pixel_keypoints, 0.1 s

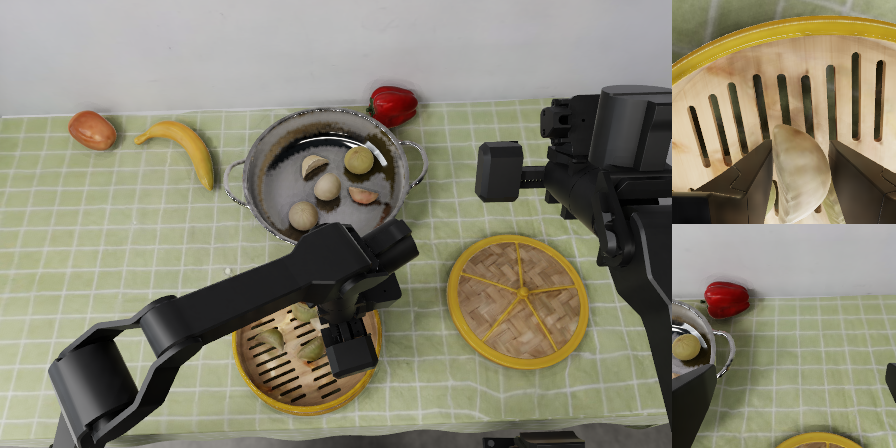R 245 -86 608, -1 -42 91, 100 -3 0, 86. L 0 141 760, 1 43 90, 28 87 -41, 26. Camera 806, -1 -42 -91

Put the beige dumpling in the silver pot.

R750446500660395500748391500 L500590440504651450496610448
